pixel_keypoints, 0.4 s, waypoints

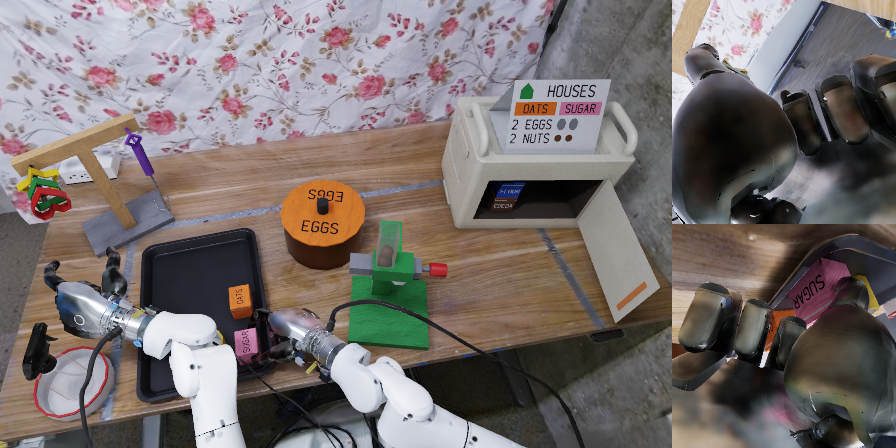R -164 247 873, -75 51 43, 19 78 -60, 49, tips -2 -142 241, -3 -207 242, 9 -149 145, 31 -153 139, 49 -153 126. L -469 72 809, -35 -55 76, -93 29 -22, 81, tips -42 127 229, -44 223 226, -17 158 128, 3 162 122, 21 171 111. Camera 885, 0 -61 -80

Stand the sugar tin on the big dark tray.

R461645503418650510421714495t496510501i497491500 L248622500225570499284543501t500500500i500499500
